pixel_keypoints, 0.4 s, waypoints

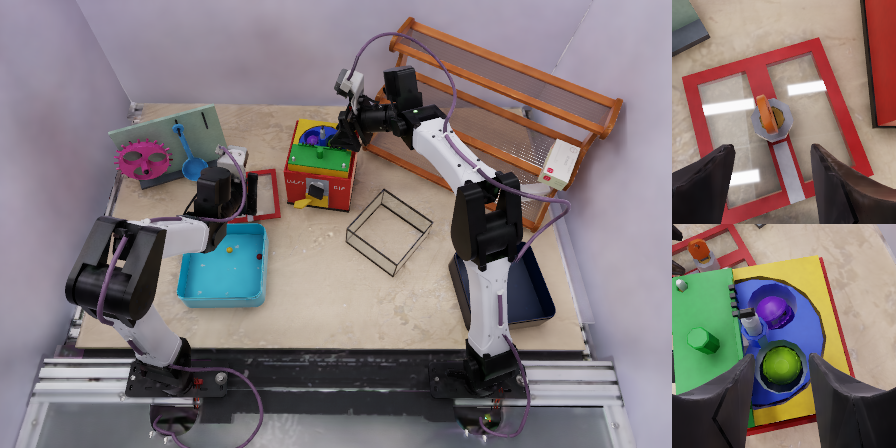R 2 -207 1000, -87 -6 50, 32 -83 46, 41. L -226 -76 1058, 12 -50 85, 99 15 -6, 57. Camera 963, 2 -48 -88

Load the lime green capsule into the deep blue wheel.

R561340454505364455515331461 L390490500421457500393450500
